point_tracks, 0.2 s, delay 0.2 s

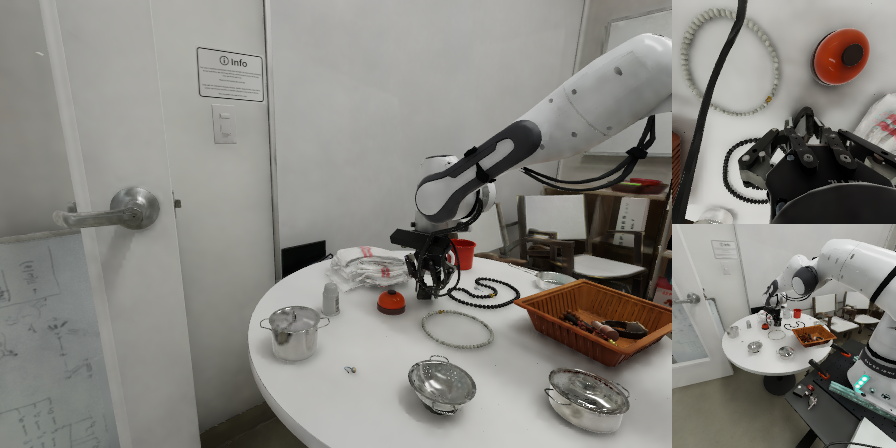R 233 175 864, -1 97 25, -74 -17 65, 33. Camera 403, 1 -97 -25
0: (430.8, 247.9, 0.835)
1: (436.8, 295.8, 0.847)
2: (417.9, 289.6, 0.881)

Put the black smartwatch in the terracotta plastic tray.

0: (431.5, 243.2, 0.832)
1: (431.5, 289.3, 0.855)
2: (424.3, 287.0, 0.868)
